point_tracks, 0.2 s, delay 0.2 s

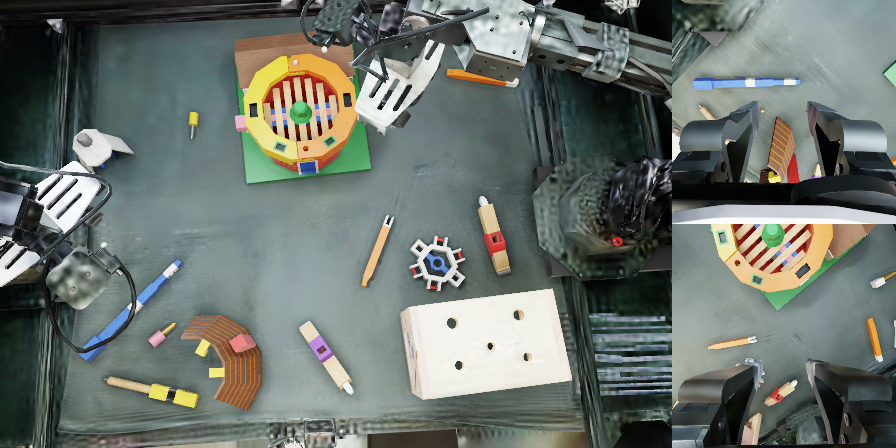R 81 -151 703, 0 20 98, 53 -83 17, 39. L -318 13 677, 3 20 98, 67 -73 13, 38. Camera 901, 0 -23 -97
0: (411.5, 61.0, 0.585)
1: (386.7, 125.2, 0.698)
2: (410.1, 89.1, 0.708)
10: (23.3, 213.3, 0.560)
11: (97.9, 217.4, 0.681)
12: (63.5, 251.5, 0.673)

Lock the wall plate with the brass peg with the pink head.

0: (463.7, 88.4, 0.561)
1: (434.8, 153.0, 0.673)
2: (451.0, 111.3, 0.684)
10: (37.3, 230.8, 0.569)
11: (111.5, 235.0, 0.690)
12: (71.1, 261.5, 0.685)
